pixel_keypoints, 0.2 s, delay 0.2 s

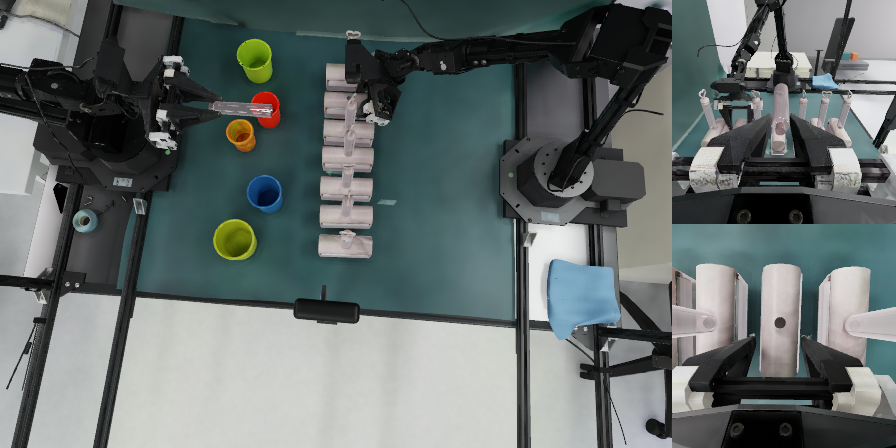R 54 -275 930, -50 15 85, 2 -98 19, 50. L -205 -199 691, 100 8 0, -7 97 -21, 19. Camera 901, 1 -20 -98

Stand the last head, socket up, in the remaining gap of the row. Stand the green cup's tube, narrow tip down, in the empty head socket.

R572270440533327446535285443 L340320494410336498411319492
